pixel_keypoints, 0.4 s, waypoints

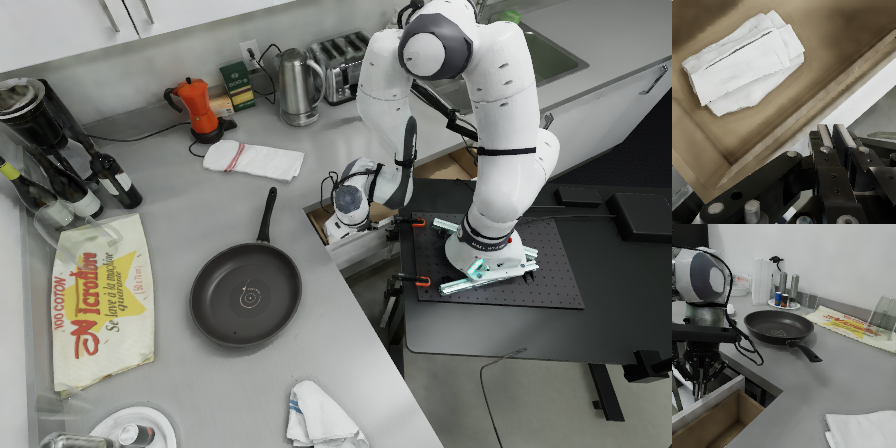R 85 15 1196, 16 22 96, 97 14 -20, 5. Camera 1218, 0 -56 -83

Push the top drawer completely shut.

R530523528529528526533525529
